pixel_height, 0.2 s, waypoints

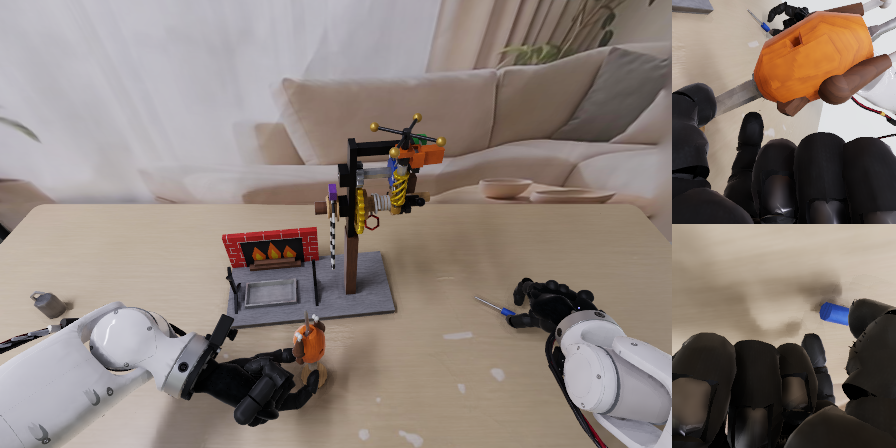R 344 598 346, -46 81 35, -62 -1 -79, 29, tips -13 -130 202, 6 -169 204, -4 -123 119, -5 -129 104, 21 -117 97. L -53 542 221, 61 50 61, 71 0 -70, 28, tips -17 139 203, 4 169 193, -4 127 108, 4 136 94, 15 128 80. Camera 622, -1 72 70, 100 1 0

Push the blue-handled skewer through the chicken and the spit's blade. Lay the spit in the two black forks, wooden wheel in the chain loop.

R512312018502500500498t500500500i500500500r500500500l500500500 L307364076500501501501t500500500
